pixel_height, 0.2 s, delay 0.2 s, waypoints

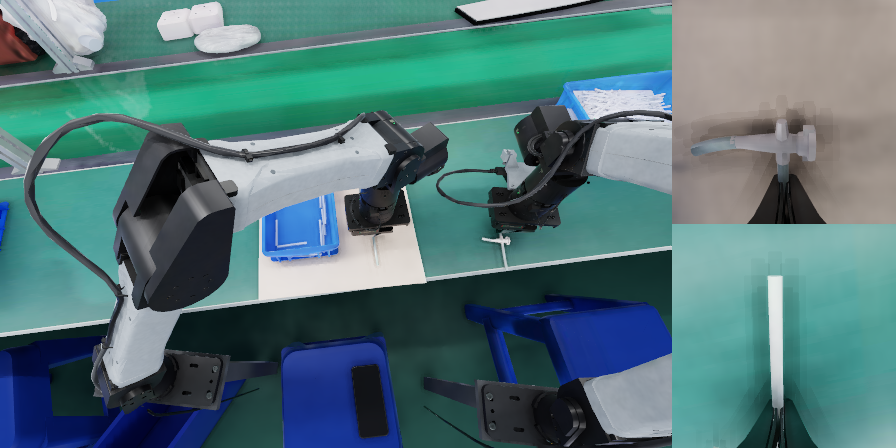R 292 543 235, 0 100 0, 100 0 -10, 3. L 46 535 230, -1 100 -1, 99 1 10, 3. Camera 556, -4 91 42, 100 5 0

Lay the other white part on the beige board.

R501229010498500500497 L373234011499500501497
